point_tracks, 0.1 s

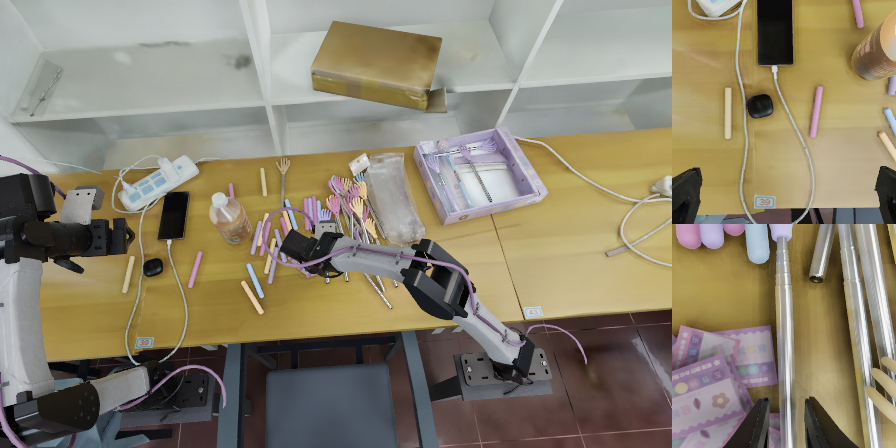R -28 89 1023, 3 1 100, 100 -3 -2, 18. L -464 27 746, -1 1 100, 100 -6 1, 90. Camera 974, -2 -47 -88
0: (323.5, 259.5, 0.903)
1: (319.3, 256.2, 1.024)
2: (332.9, 255.7, 1.023)
10: (63.4, 239.1, 0.626)
11: (133.8, 235.9, 0.747)
12: (79.4, 239.3, 0.746)

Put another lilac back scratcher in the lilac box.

0: (323.7, 261.1, 0.910)
1: (319.5, 258.0, 1.030)
2: (332.8, 257.3, 1.029)
10: (63.4, 239.1, 0.626)
11: (133.8, 235.9, 0.747)
12: (79.4, 239.2, 0.746)
